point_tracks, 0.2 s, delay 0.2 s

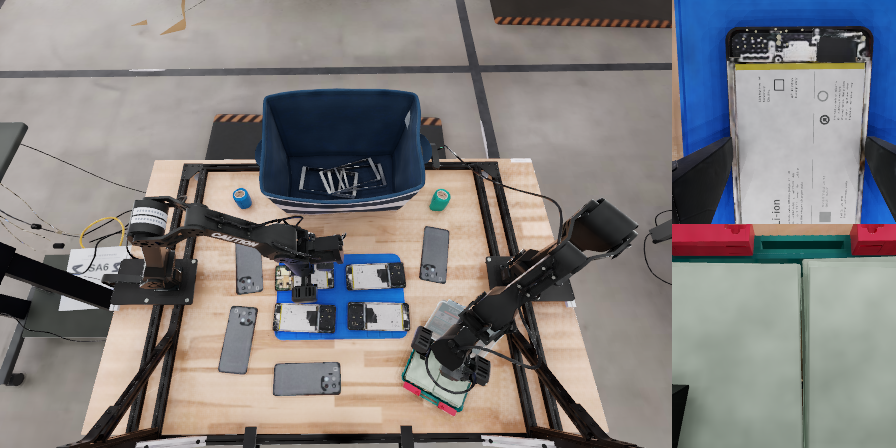R 248 357 834, -24 79 56, -88 -42 22, 77. L -69 140 938, 19 41 89, 4 90 -43, 69. Camera 928, -1 -42 -91
0: (459.9, 341.1, 0.767)
1: (457.0, 381.3, 0.824)
2: (419.4, 360.8, 0.844)
10: (298.4, 261.2, 0.831)
11: (311.1, 291.1, 0.919)
12: (310.7, 259.8, 0.957)

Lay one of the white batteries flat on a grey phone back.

0: (460.3, 341.4, 0.767)
1: (457.0, 381.2, 0.824)
2: (419.7, 360.8, 0.845)
10: (298.5, 261.4, 0.831)
11: (311.1, 288.7, 0.922)
12: (310.8, 262.2, 0.954)
